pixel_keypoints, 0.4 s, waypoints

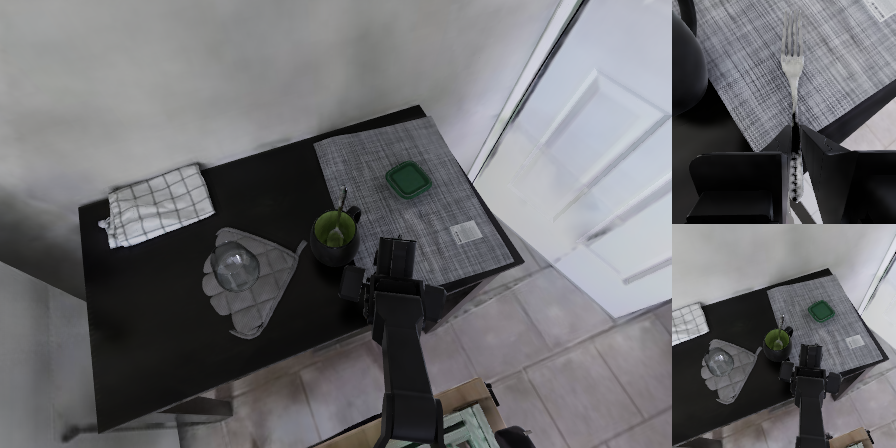R 111 127 754, 15 1 99, 96 22 -15, 6. Camera 768, 0 -46 -89

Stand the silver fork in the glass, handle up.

R555612472549593476560596477
